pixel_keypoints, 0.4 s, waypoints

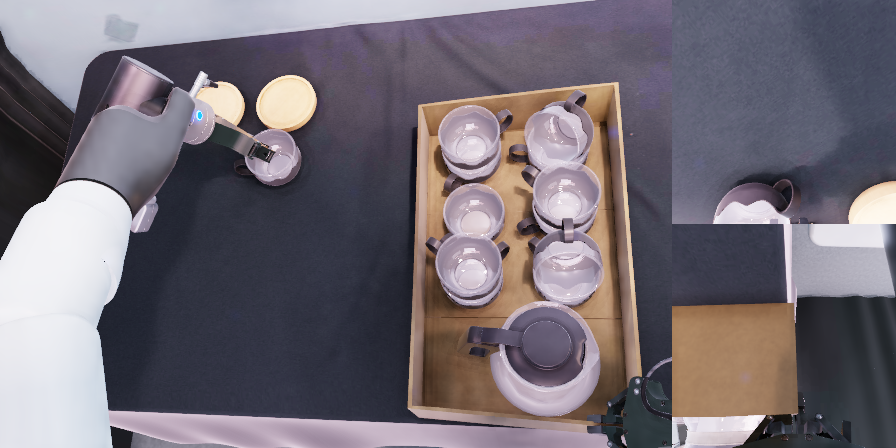R 275 208 722, -51 24 83, -12 93 -35, 3. L -119 -115 1006, 42 10 90, -76 -51 40, 20. Camera 875, -25 -36 -90

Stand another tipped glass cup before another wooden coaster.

R865799500763787499763813501 L371330436416354441435370440
